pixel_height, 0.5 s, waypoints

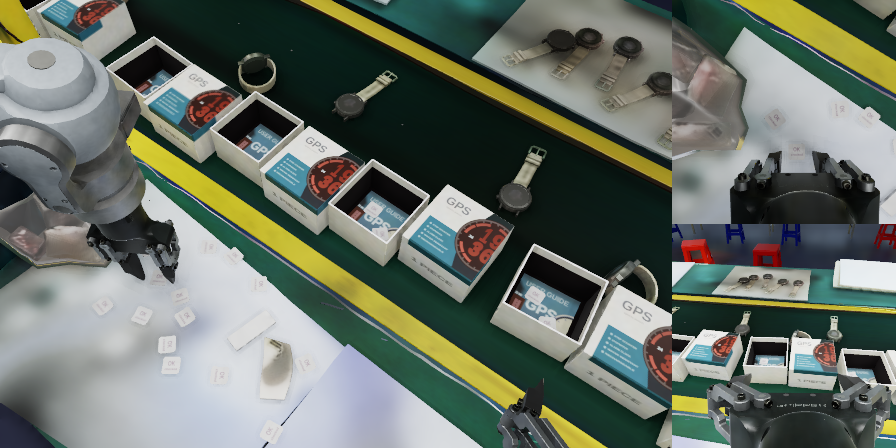R 219 471 105, 42 57 70, 86 0 -51, 102. L -226 635 309, 1 100 -1, 99 -1 -11, 38. Camera 646, 0 86 52, 100 0 0

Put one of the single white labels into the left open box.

L157276009501499500475
